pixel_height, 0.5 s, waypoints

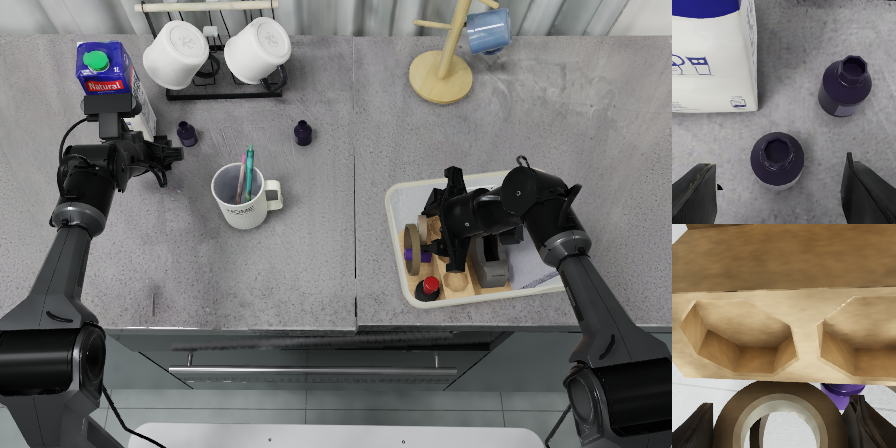R 152 773 362, -47 86 17, -3 18 -98, 51. L -312 752 502, -5 77 64, 100 0 8, 51. Camera 849, 1 90 44, 100 -1 0

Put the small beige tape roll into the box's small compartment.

R427232072501499498497 L146150095500500500499
